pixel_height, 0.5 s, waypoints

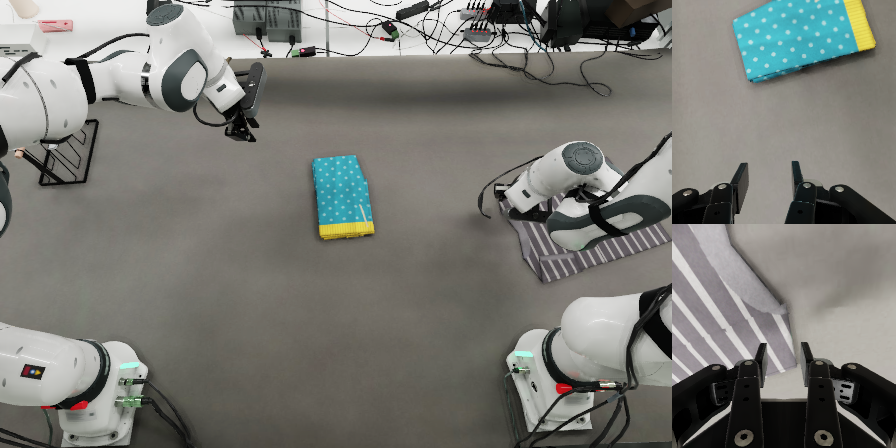R 481 990 502, 3 97 25, -99 0 12, 32. L -205 838 609, 25 97 0, -14 4 -99, 40. Camera 1043, 1 92 39, 100 -1 0

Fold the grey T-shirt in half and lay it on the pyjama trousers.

R506200037501486500499 L252132204500500500499
